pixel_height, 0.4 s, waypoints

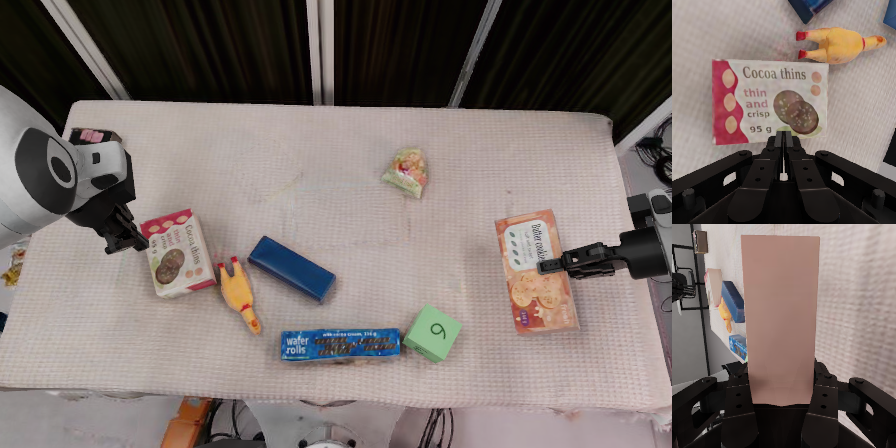R 367 747 210, -82 57 -4, 57 82 2, 41. L -328 750 260, 25 95 -18, 33 -25 -91, 1. Camera 868, 1 93 36, 100 -1 0

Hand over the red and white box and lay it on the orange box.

R556284074500506515499 L138241118500500500499
